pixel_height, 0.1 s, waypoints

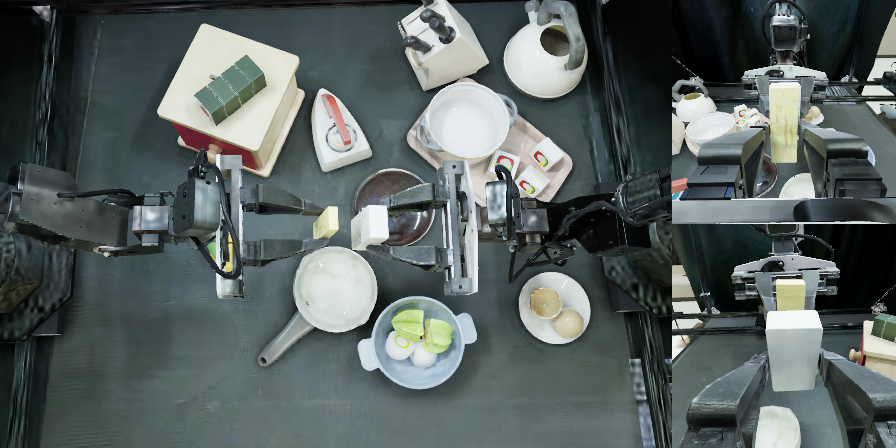R 48 629 156, -100 -10 -2, -2 -1 100, 36. L -18 615 155, 99 10 3, 3 1 -100, 25. Camera 819, 1 97 25, 100 -1 0

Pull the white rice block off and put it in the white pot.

R388217185521504481464 L321238194508505523475
